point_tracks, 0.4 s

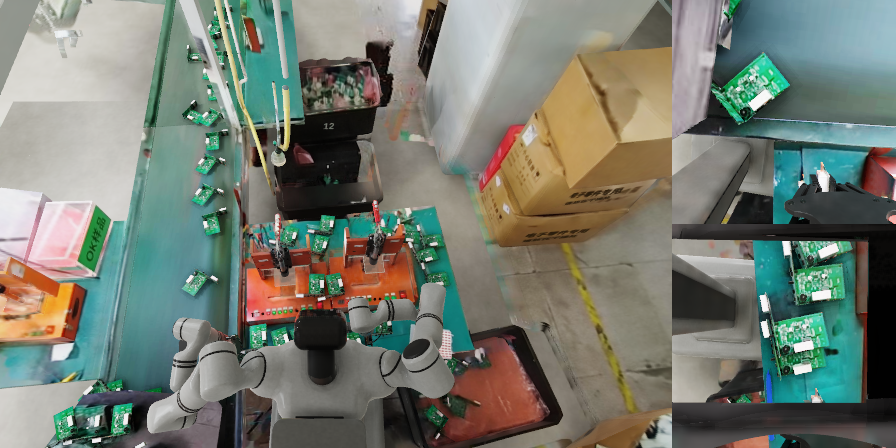R 114 386 1351, 15 45 88, -7 -89 46, 12. L -312 429 1306, 22 47 85, -16 -85 51, 12. Camera 1466, 1 -47 -88
0: (366.2, 328.6, 1.246)
1: (369.7, 340.6, 1.344)
2: (368.7, 331.3, 1.359)
10: (225.6, 345.3, 1.204)
11: (242.1, 347.9, 1.314)
12: (242.4, 357.6, 1.298)

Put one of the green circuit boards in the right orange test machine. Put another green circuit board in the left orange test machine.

0: (361.0, 312.1, 1.230)
1: (365.0, 323.3, 1.331)
2: (364.4, 317.4, 1.340)
10: (231.2, 321.3, 1.191)
11: (248.1, 329.2, 1.296)
12: (247.8, 335.2, 1.285)
